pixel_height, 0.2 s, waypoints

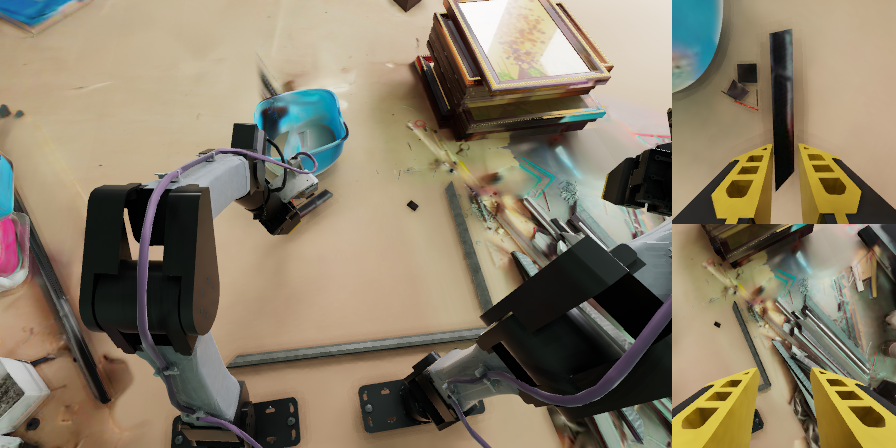R 402 405 269, 12 89 43, 96 1 -29, 45. L -100 645 374, 29 93 20, 65 -4 -76, 20. Camera 687, 0 87 49, 100 0 0

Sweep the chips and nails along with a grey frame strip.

R637196283500499500499 L305214069503488501480
